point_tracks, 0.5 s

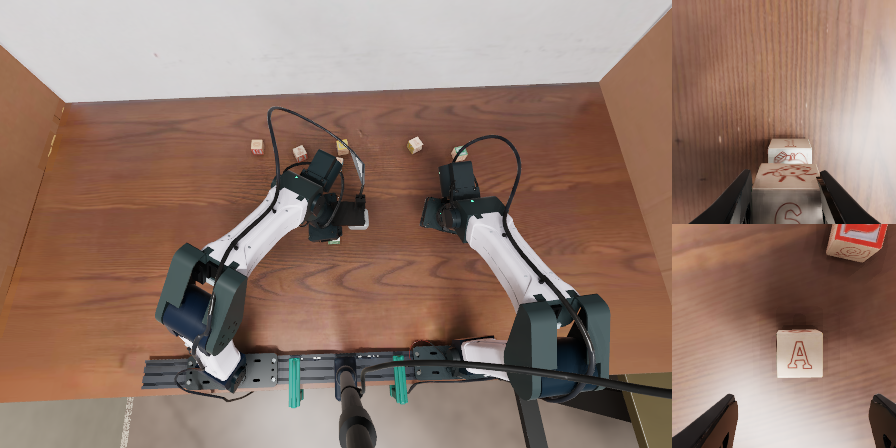R 250 -17 833, 9 -1 100, 97 22 -8, 60. L 2 10 825, 35 30 89, 3 94 -33, 31. Camera 864, -1 -33 -94
0: (453.4, 216.5, 0.714)
1: (424.3, 213.4, 0.836)
2: (457.8, 220.7, 0.830)
10: (316.2, 211.5, 0.719)
11: (337.0, 238.5, 0.817)
12: (336.4, 218.1, 0.833)

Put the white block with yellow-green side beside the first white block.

0: (447.6, 217.4, 0.768)
1: (422.0, 215.0, 0.890)
2: (451.0, 221.2, 0.884)
10: (334.3, 213.3, 0.746)
11: (352.4, 237.1, 0.846)
12: (351.5, 221.5, 0.859)
